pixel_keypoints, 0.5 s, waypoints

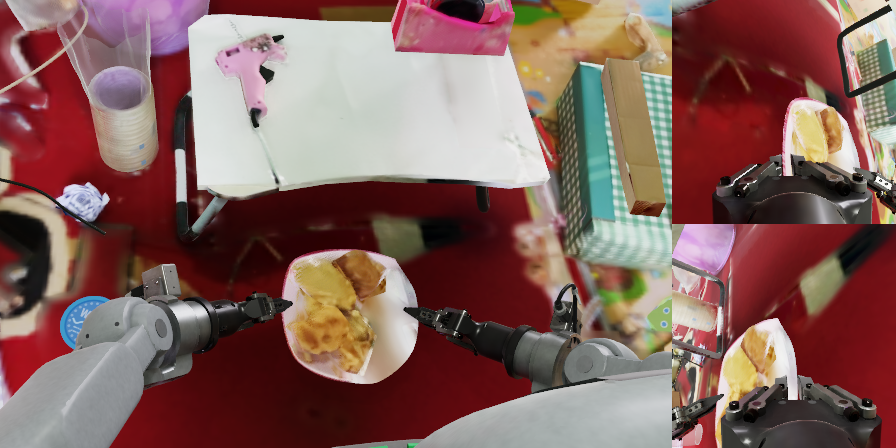R 112 130 1126, -74 -20 65, 53 43 74, 11. L -73 117 1102, 56 -4 83, 77 -33 -54, 9. Camera 1080, 15 -49 -86

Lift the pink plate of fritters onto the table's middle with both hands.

R660664447583620453590627447 L398633442461610449451615446
